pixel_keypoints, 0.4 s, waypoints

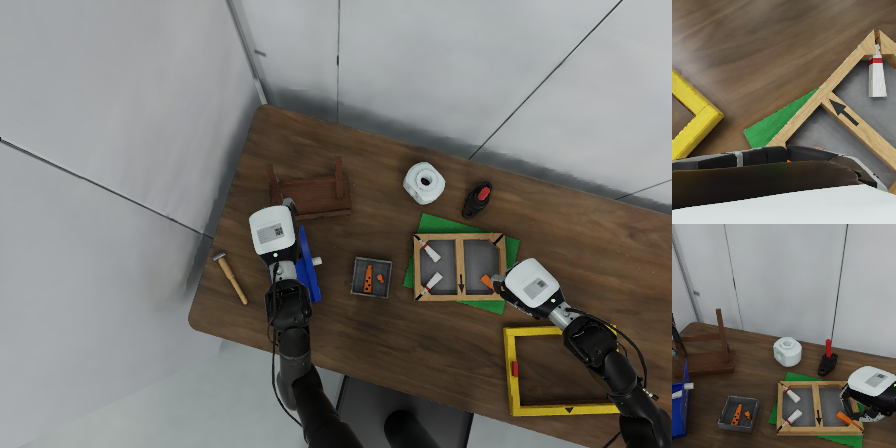R 378 158 1140, -30 38 87, -68 -72 8, 0, tips -50 146 164, -48 162 163, -38 120 98, -57 127 97, -78 130 93. L -89 -8 1071, 37 -13 92, -8 -99 -11, 25, tips 61 129 171, 57 175 164, 42 123 105, 60 125 99, 80 126 100. Camera 1218, 0 -15 -99

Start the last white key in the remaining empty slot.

R698580498667608498661598498i500499500 L417523528441494528447527526t500500500i500499500m500500500
